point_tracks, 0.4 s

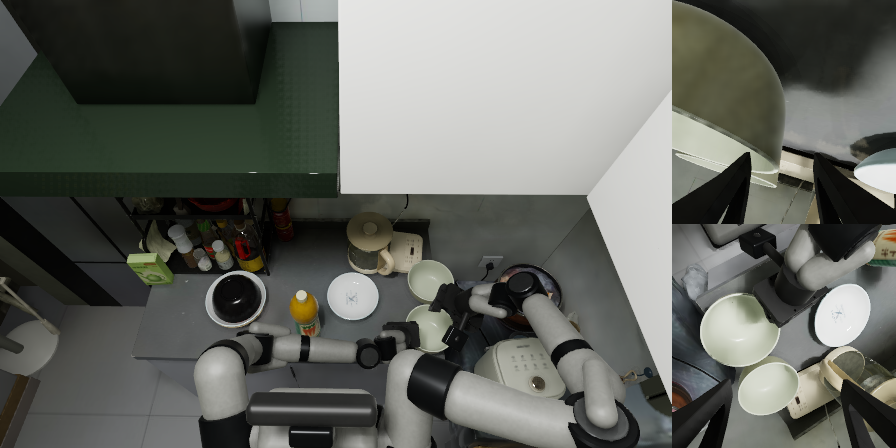R 265 223 1007, -32 44 84, -85 -53 -5, 69. L 209 315 1246, 28 -3 96, -96 9 28, 39. Camera 1290, -2 -56 -83
0: (473.2, 301.3, 0.906)
1: (458.9, 324.1, 1.010)
2: (428.8, 305.5, 1.005)
10: (399.7, 339.5, 1.131)
11: (395.0, 327.8, 1.254)
12: (414.6, 327.3, 1.238)

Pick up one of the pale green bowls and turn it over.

0: (473.1, 301.3, 0.907)
1: (458.9, 324.2, 1.010)
2: (428.6, 305.4, 1.005)
10: (400.5, 339.0, 1.146)
11: (396.2, 327.3, 1.269)
12: (415.6, 326.9, 1.252)
